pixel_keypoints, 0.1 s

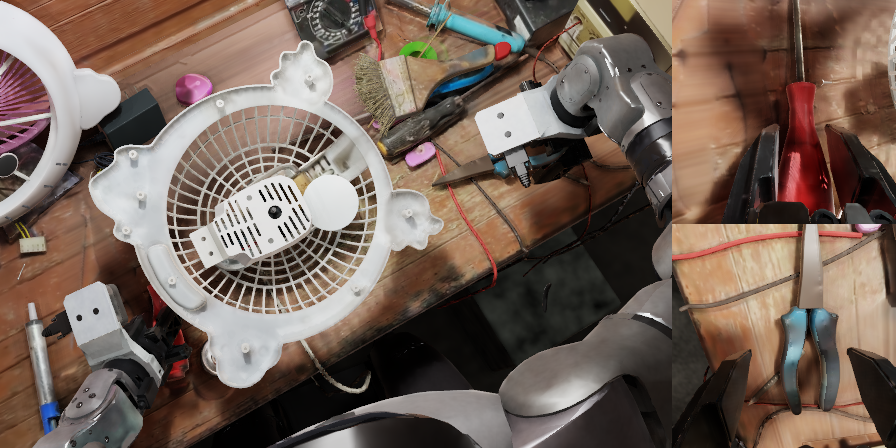R 206 -79 767, -16 31 94, -31 -92 25, 62. L -189 96 761, 10 -45 89, 91 -32 -27, 29. Camera 778, 0 -25 -97

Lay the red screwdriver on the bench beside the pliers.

R745323477685460469658349471 L278745489332628493306640487
